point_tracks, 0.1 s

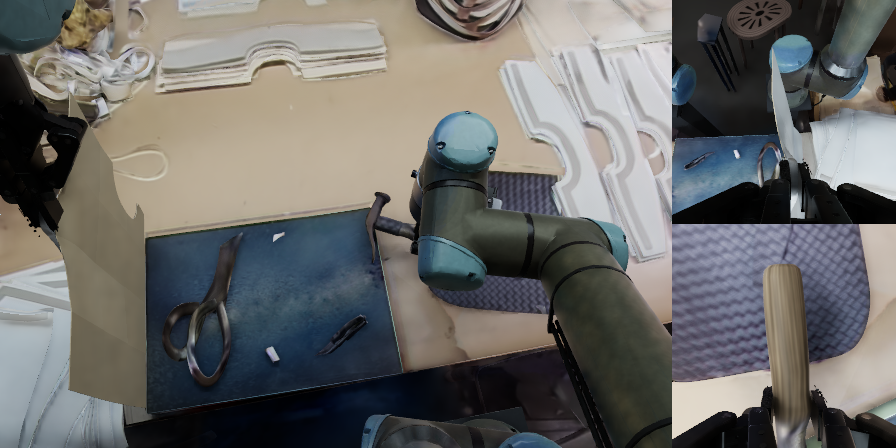R 145 16 884, 0 36 93, -30 89 -34, 32. L -262 -13 468, 4 73 69, -100 9 -3, 9. Camera 899, 0 -35 -94
0: (434.4, 206.0, 0.771)
1: (425.4, 219.8, 0.892)
2: (418.0, 247.6, 0.875)
10: (-27.0, 88.5, 0.386)
11: (26.4, 211.2, 0.468)
12: (59.3, 208.2, 0.468)

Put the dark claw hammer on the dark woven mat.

0: (488.8, 219.4, 0.774)
1: (471.9, 239.8, 0.889)
2: (466.3, 249.4, 0.883)
10: (-27.0, 88.4, 0.386)
11: (31.5, 210.7, 0.468)
12: (54.3, 208.6, 0.468)
